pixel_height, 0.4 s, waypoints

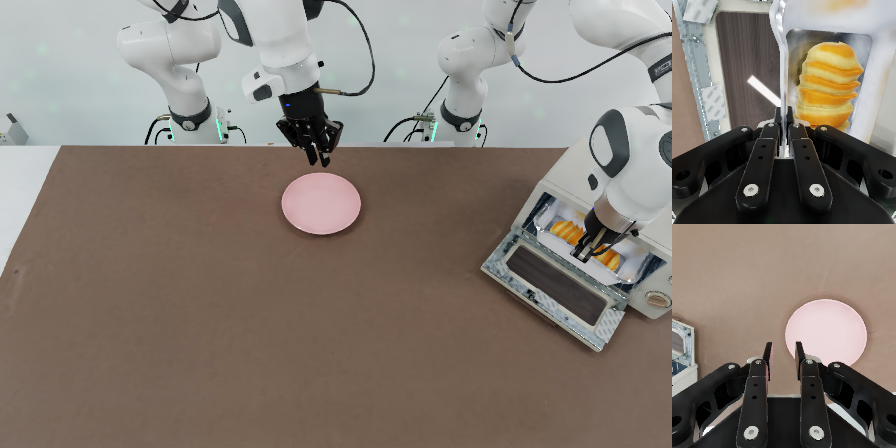R -11 606 601, 24 96 -13, -85 28 45, 26. L 539 745 486, 10 99 14, 65 -17 74, 7. Camera 872, 3 81 59, 100 -4 0

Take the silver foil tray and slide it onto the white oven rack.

R319159266500500500499 L579253127500500500514
